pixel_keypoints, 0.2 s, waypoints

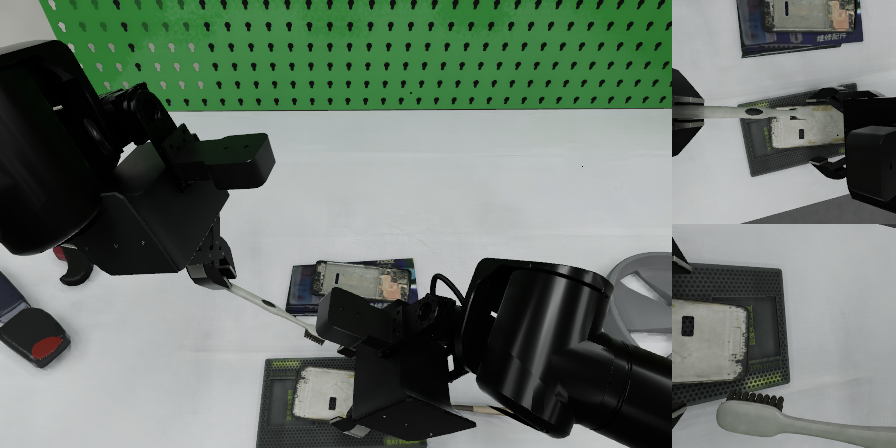R 5 218 547, -57 54 62, 9 -71 70, 89. L -134 59 476, 28 75 61, -18 66 -73, 10. Camera 580, 1 -71 -71

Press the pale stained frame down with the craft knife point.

R623698492548801490550685485 L331455500381589505389566495
